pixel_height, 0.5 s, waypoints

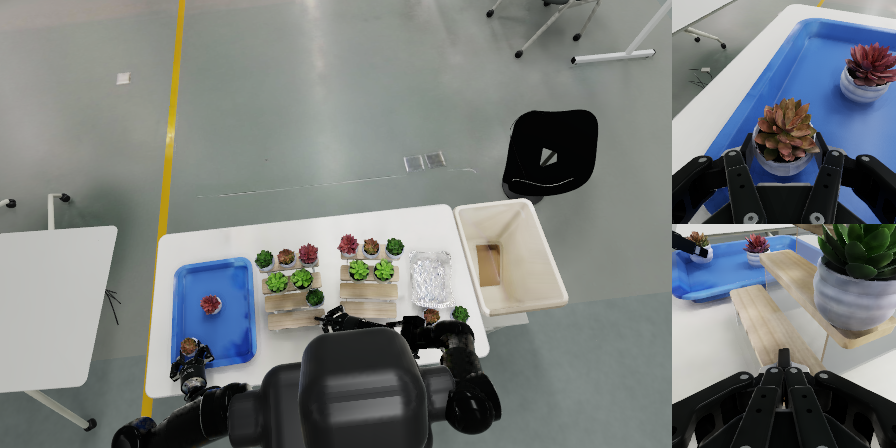R -78 1288 229, -86 42 29, 32 0 95, 0. L -512 1314 138, -39 58 72, 88 0 48, 60. Camera 1356, -1 91 41, 100 1 0

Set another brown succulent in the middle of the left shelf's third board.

R318319068 L208341091500524500488
